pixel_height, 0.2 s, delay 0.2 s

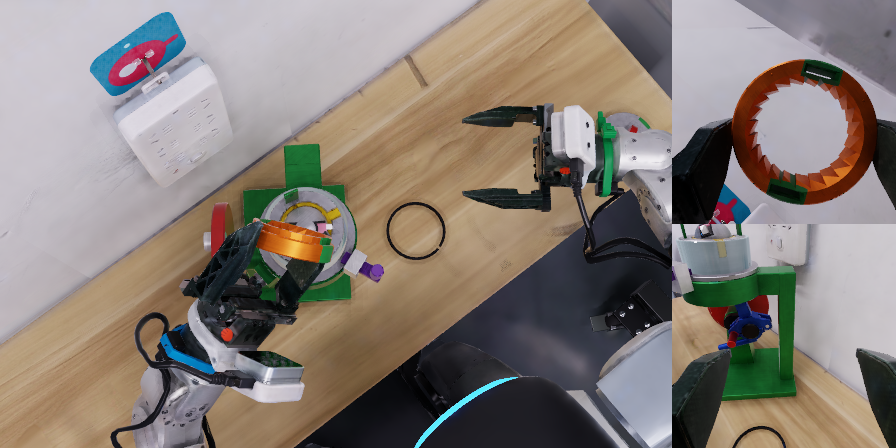R 142 856 252, -100 5 2, 2 1 100, 69. L -39 690 131, 58 -53 61, 65 76 5, 71. Camera 1050, 0 98 21, 100 0 0

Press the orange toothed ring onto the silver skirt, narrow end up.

R476158195499499501501 L298241365505502501488
